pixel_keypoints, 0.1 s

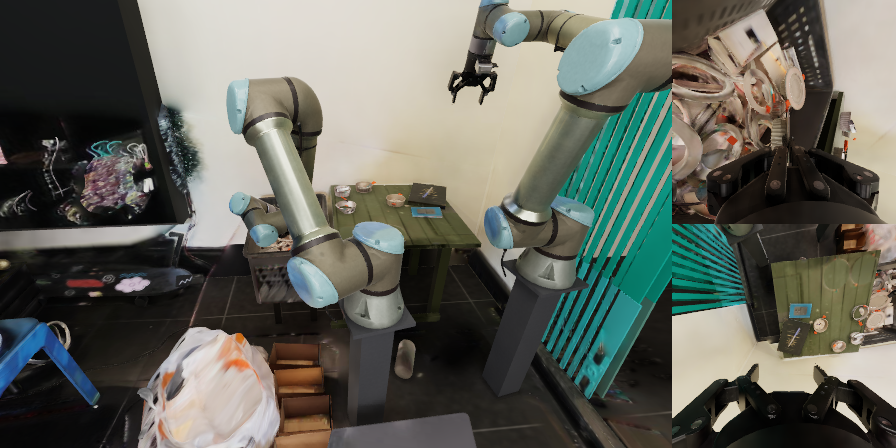R 459 -427 1142, 2 68 74, -100 -4 7, 88. L -153 12 1292, 50 24 83, 39 -92 3, 5. Camera 603, 0 -87 -49

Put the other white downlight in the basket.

R639267500645320500614319500 L442494499464496500459515499
